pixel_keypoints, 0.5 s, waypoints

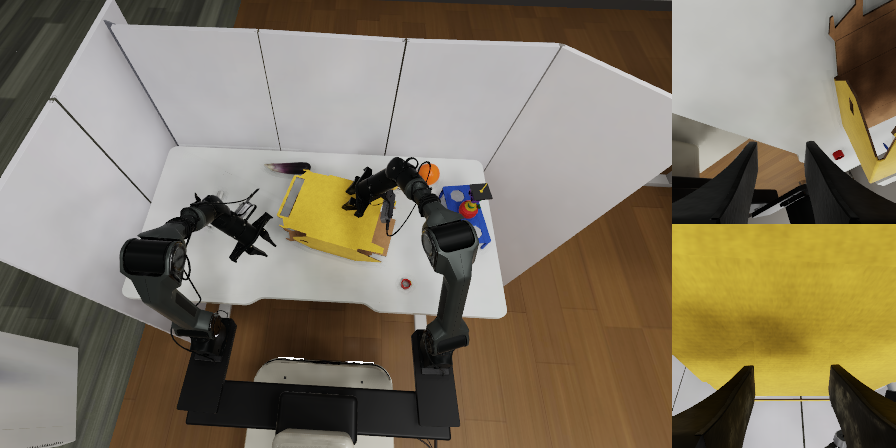R 39 -74 1063, -59 27 76, -21 86 -46, 51. L -202 71 1028, 53 49 69, 62 -78 7, 31. Camera 1067, 1 -46 -89

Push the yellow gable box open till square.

R537446518514454515509478521 L405476601443484577440502566
